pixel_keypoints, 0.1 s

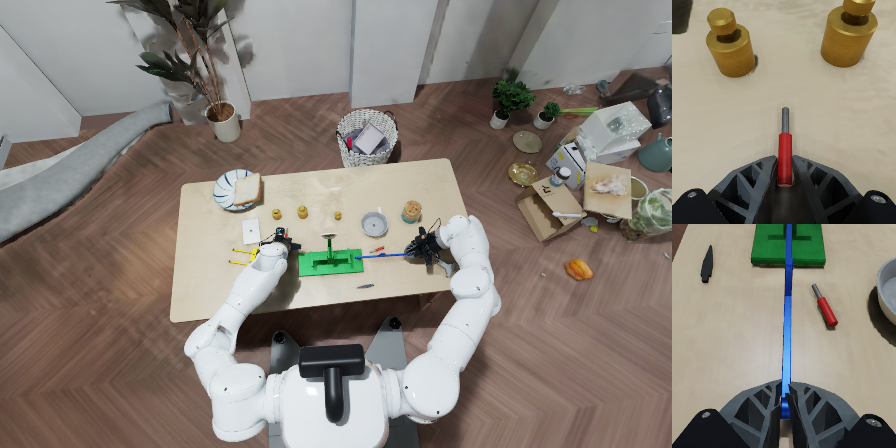R 275 115 1332, -64 38 67, -7 -90 44, 6. L -203 60 1393, 4 -25 97, 100 6 -2, 9. Camera 1289, 0 -44 -90

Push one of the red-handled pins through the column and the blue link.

R588530497565548502563543498 L444538479452524481448524480
